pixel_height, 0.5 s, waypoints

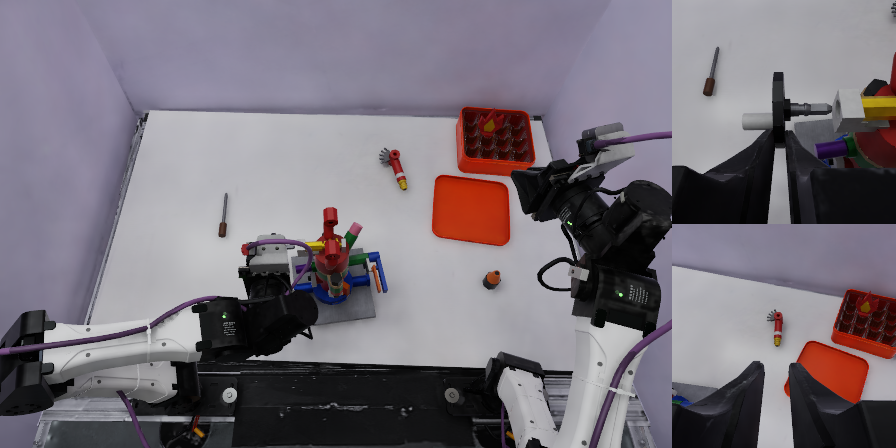R 296 563 427, -31 12 94, 95 8 30, 17. L -113 755 371, -5 21 98, 100 0 5, 7. Camera 965, 0 86 51, 100 0 0

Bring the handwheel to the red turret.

R526173402500500500501 L277260212499500499493
